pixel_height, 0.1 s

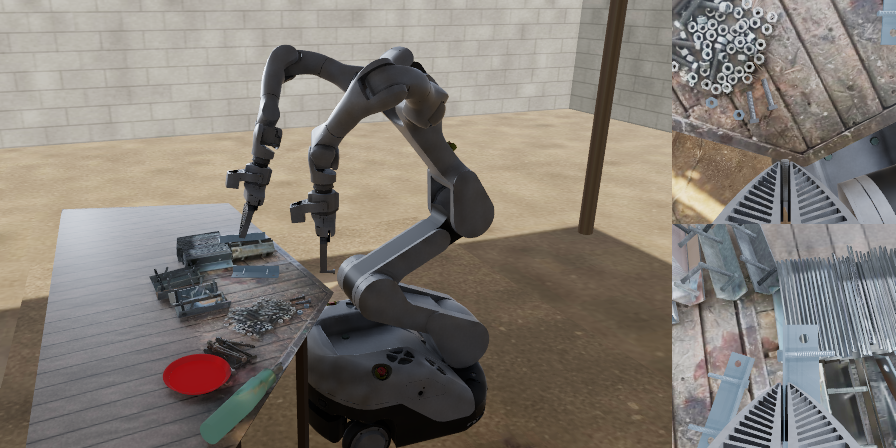R -310 741 1932, -26 96 -10, -28 2 96, 2. L -37 758 1694, 0 100 0, -1 0 100, 6. Base. Camera 854, 0 34 94, 100 0 0

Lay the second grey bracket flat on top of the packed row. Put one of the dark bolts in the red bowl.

R241233117500500500498 L324268096500500500494 B500500500
